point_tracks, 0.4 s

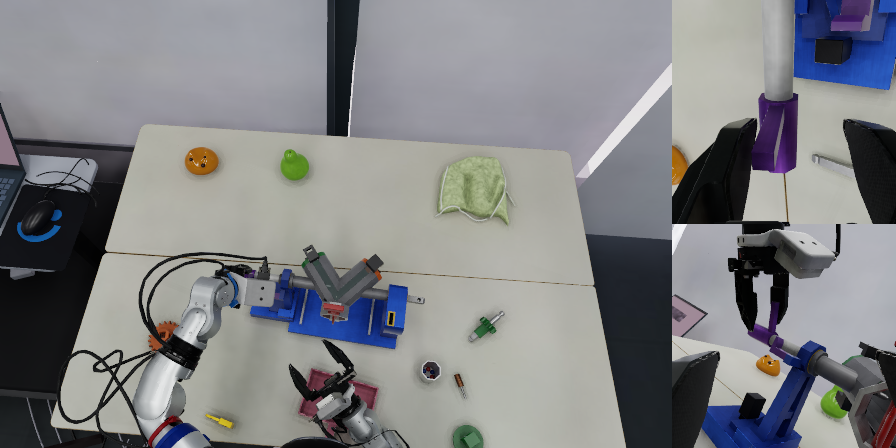R -52 256 949, -62 -79 0, 78 -61 -17, 81. L -183 119 1010, 20 -1 98, -14 99 4, 44. Camera 1109, 0 -47 -88
0: (347.5, 405.5, 0.950)
1: (289.3, 371.2, 0.958)
2: (329.4, 341.9, 0.941)
10: (222.4, 290.2, 0.892)
11: (245.0, 297.1, 1.011)
12: (249.1, 266.6, 1.009)

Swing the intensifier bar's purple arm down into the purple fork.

0: (347.5, 405.5, 0.950)
1: (289.2, 371.3, 0.958)
2: (329.7, 341.7, 0.941)
10: (214.3, 281.4, 0.895)
11: (233.5, 290.3, 1.015)
12: (237.1, 259.5, 1.014)
